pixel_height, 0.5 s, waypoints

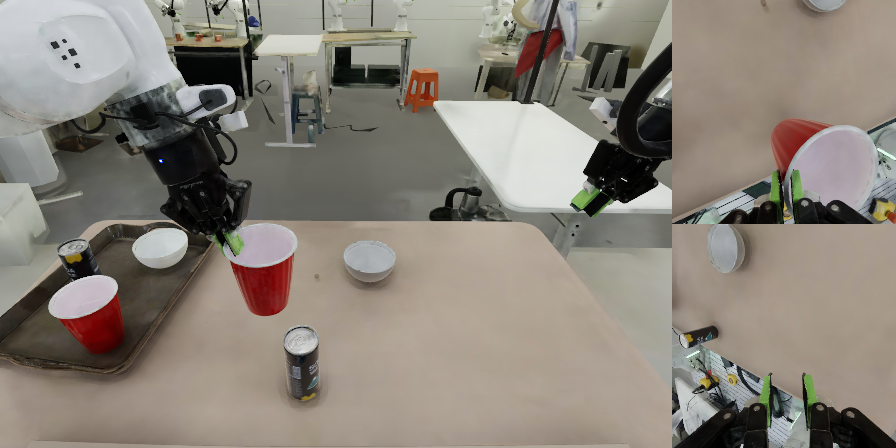R 414 317 543, -53 84 -9, 83 54 13, 30. L -144 321 431, 32 95 -6, 93 -32 -17, 8. Camera 569, 0 55 83, 100 -1 0

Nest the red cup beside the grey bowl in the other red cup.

R588204251500500500501 L095233247500500503499
